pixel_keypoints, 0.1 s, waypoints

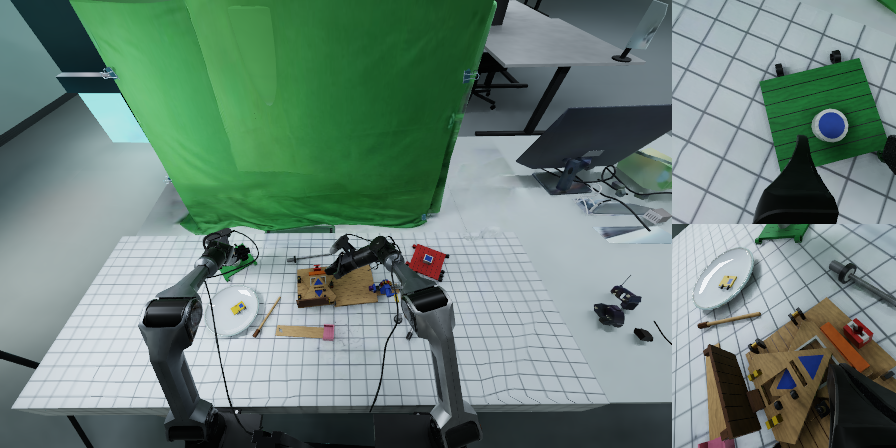R -25 162 949, -76 40 52, 37 -40 84, 0. L -377 127 997, -19 22 96, 92 -31 25, 63. Camera 899, -1 -65 -76

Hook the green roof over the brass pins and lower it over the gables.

R520552500492572500494567500 L391547508407547506388557509
